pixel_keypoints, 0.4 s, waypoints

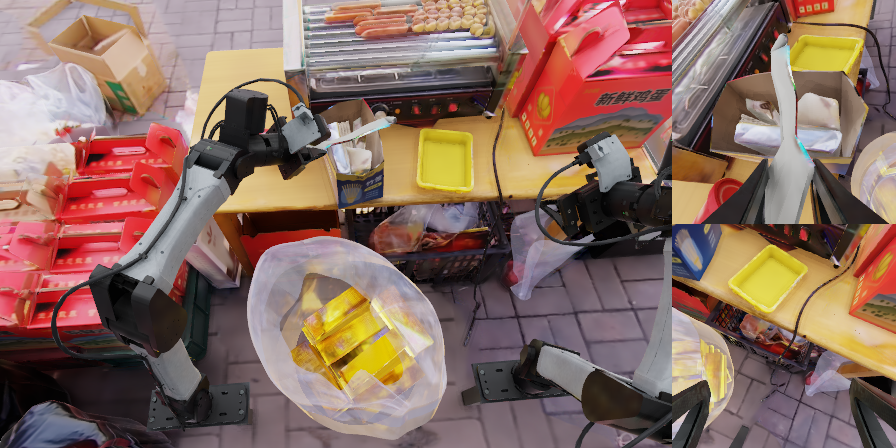R 402 -55 676, -24 -21 95, 88 -47 12, 97. L -38 -156 789, 70 -19 69, 40 90 -15, 30. Camera 816, -2 -48 -88

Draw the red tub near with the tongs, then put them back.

R799469500703477500760429501 L434392505484393505481381500
